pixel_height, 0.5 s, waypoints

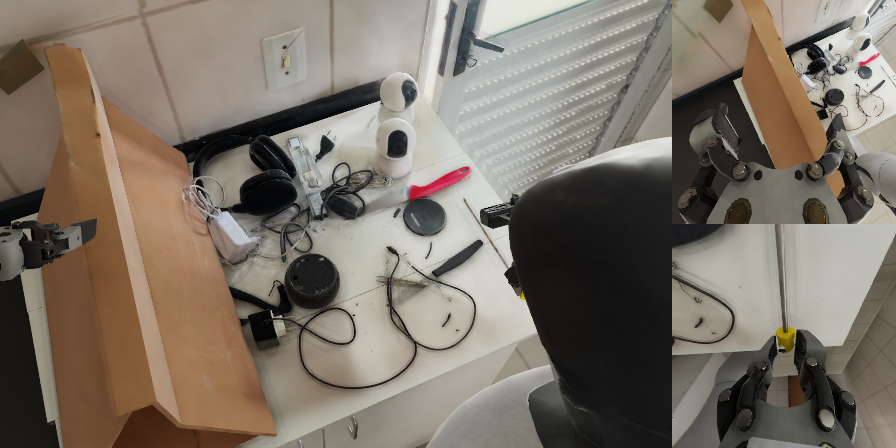R 326 911 472, 0 100 0, 95 0 32, 23. L -332 541 361, 3 61 79, 100 1 -4, 121. Camera 956, 0 83 55, 100 0 0

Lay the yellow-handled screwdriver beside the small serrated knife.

R523294029500502500477
